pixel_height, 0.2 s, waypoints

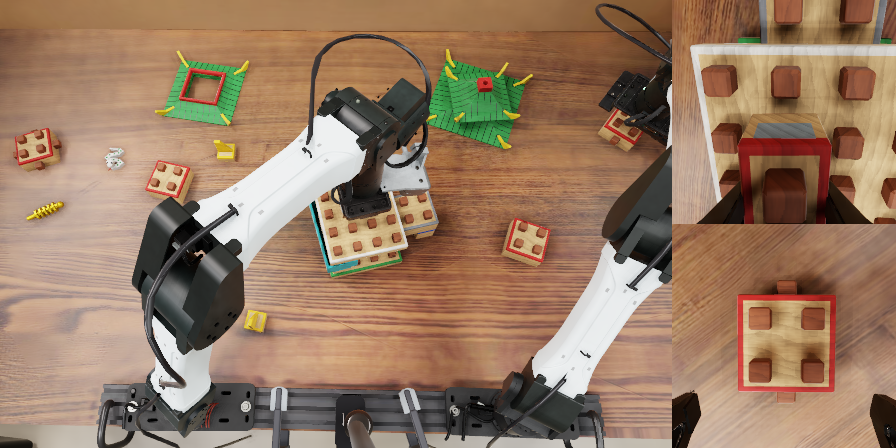R 528 758 493, 23 93 28, 77 0 -64, 82. L 30 704 313, 2 100 8, 23 7 -97, 31. Camera 837, -1 93 36, 100 1 0

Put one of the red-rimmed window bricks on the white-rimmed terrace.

R634119079501501500501 L355204122491501493469
